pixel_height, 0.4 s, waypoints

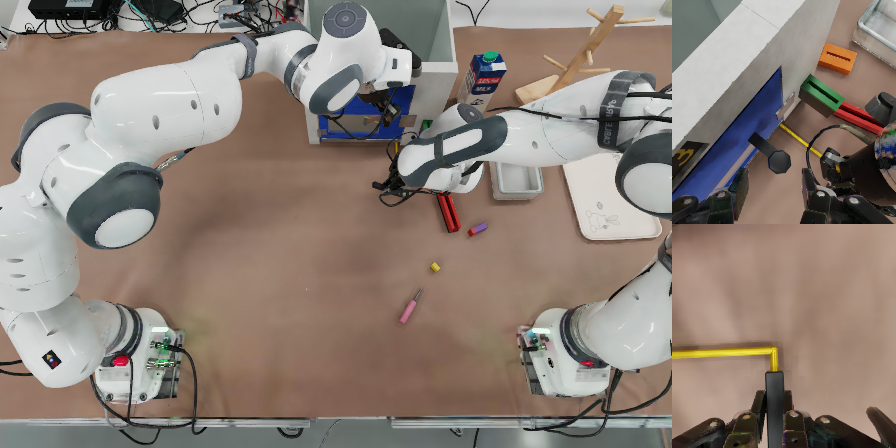R 135 1002 489, -39 92 -1, -2 -2 -100, 16. L 107 796 595, 28 93 22, 61 0 -79, 45. Camera 1043, -1 94 35, 100 1 0

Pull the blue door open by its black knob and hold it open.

R387187041500500500484 L388116210501500499499
